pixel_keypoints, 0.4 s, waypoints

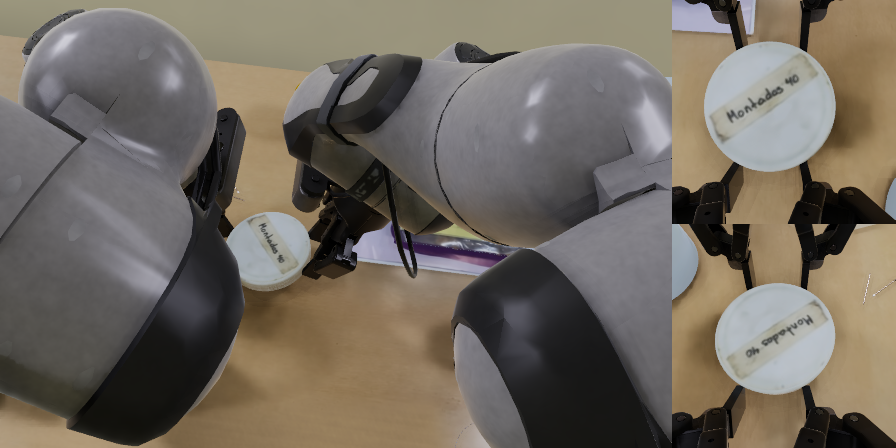R -25 35 979, -46 50 73, 9 -79 60, 50. L -141 29 992, 34 60 73, -10 79 -60, 50. Camera 857, 6 -59 -81

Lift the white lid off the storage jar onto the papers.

R518482532467585532473520528 L339447521382566522391503518
